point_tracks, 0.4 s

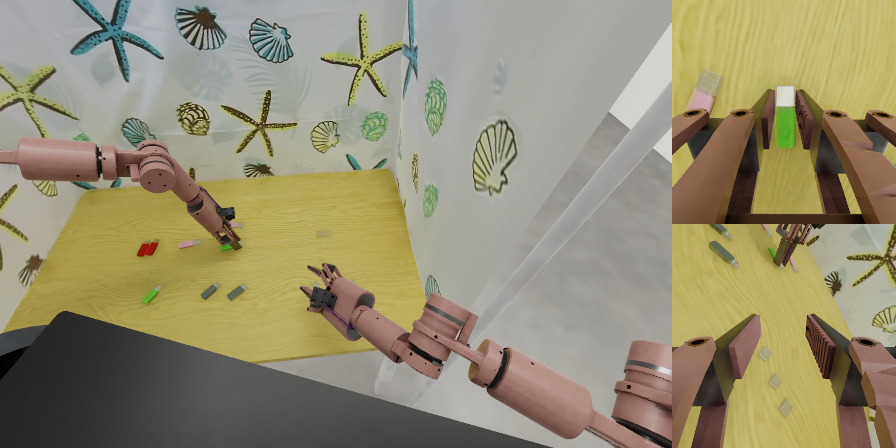R -58 123 707, -53 -20 82, 33 -94 -2, 41. L -277 49 881, 24 56 79, 33 72 -61, 19. Base. Head 15 50. Camera 728, 0 -64 -77
0: (339.2, 301.0, 0.608)
1: (305.5, 292.4, 0.708)
2: (314.5, 266.6, 0.707)
10: (211.6, 216.5, 0.786)
11: (236.4, 247.3, 0.869)
12: (234.5, 236.7, 0.893)
base: (0.000, 0.000, 0.000)
head: (0.261, 0.872)

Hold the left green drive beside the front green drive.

0: (339.3, 301.0, 0.609)
1: (305.5, 292.7, 0.708)
2: (314.6, 266.3, 0.707)
10: (212.1, 217.0, 0.788)
11: (237.1, 251.1, 0.864)
12: (234.1, 234.1, 0.902)
head: (0.261, 0.870)
